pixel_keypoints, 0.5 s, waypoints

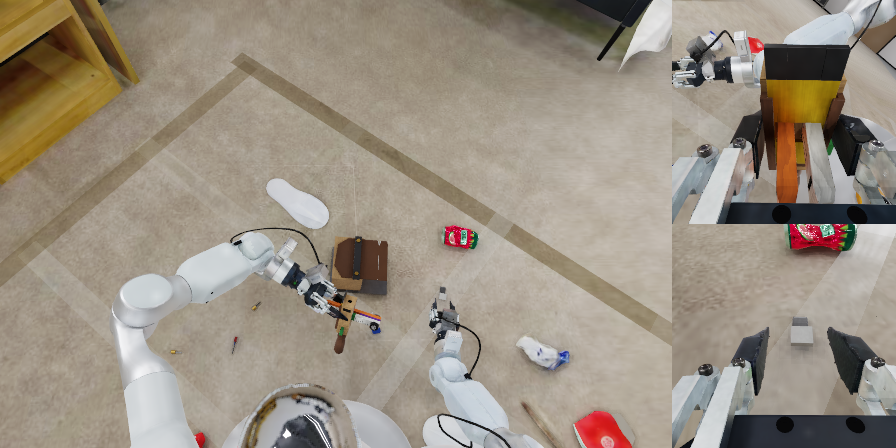R 356 259 1507, 14 -57 81, 99 15 -7, 45. L 30 236 1203, 83 56 5, -29 50 -82, 44. Camera 1531, 2 -43 -90

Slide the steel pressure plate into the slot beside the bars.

R610655503597613504619618503 L474595500510636515512629485
